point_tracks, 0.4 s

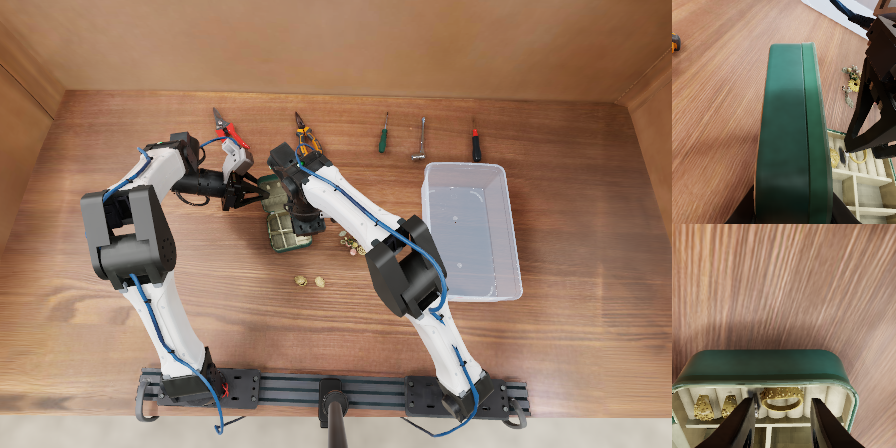R -75 7 875, -13 40 90, 24 90 -37, 28. L -168 -75 864, 88 10 46, 26 70 -66, 23. Camera 857, 0 -37 -93
0: (307.1, 203.3, 0.766)
1: (301.6, 217.5, 0.884)
2: (306.0, 236.3, 0.866)
10: (208.3, 183.6, 0.809)
11: (264.1, 197.5, 0.850)
12: (261.5, 185.3, 0.878)

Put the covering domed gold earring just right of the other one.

0: (303.6, 207.1, 0.738)
1: (296.4, 222.0, 0.854)
2: (307.5, 238.8, 0.841)
10: (208.3, 183.6, 0.809)
11: (263.9, 197.2, 0.851)
12: (261.5, 185.7, 0.878)
